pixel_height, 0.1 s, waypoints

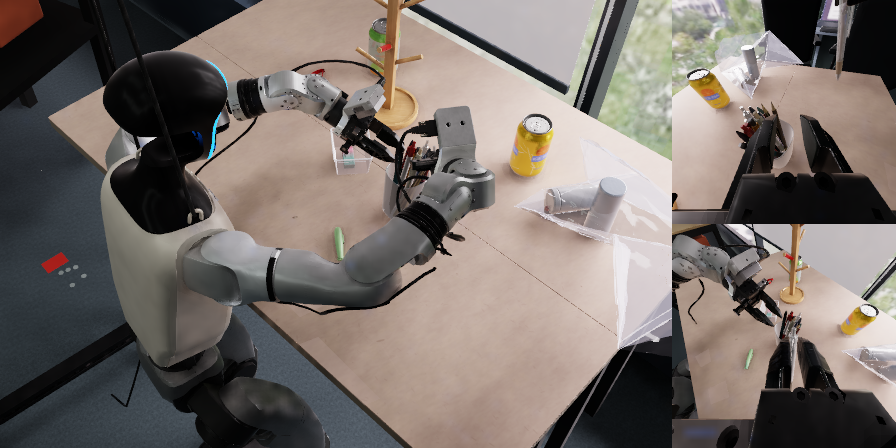R 152 824 816, -17 50 85, 98 2 18, 8. L 100 905 908, 83 38 -42, -46 2 -89, 26. Camera 1069, 0 77 64, 100 0 0

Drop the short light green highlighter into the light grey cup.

R436158243500500499492 L380171143528523521501
